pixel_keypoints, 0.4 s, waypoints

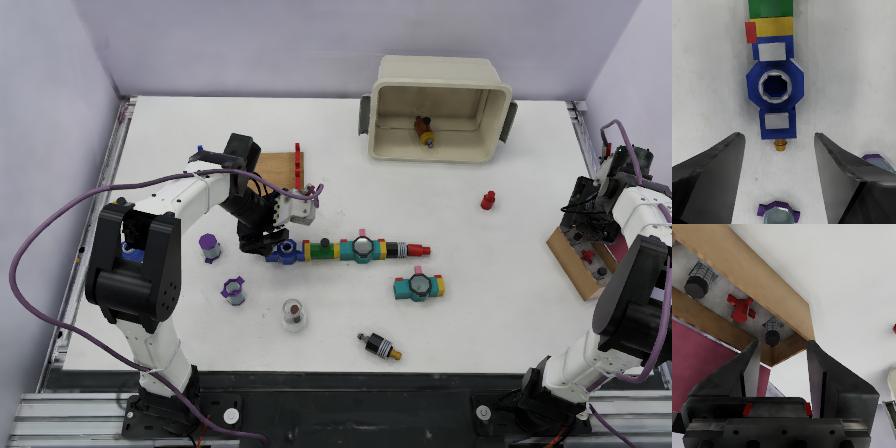R 480 13 1012, 16 9 98, -92 -35 18, 45. L -132 32 1017, 49 45 75, 2 85 -53, 50. Camera 954, 1 -52 -85

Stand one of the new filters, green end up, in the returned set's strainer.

R763500502762516500728498502 L396482500433549498435500501
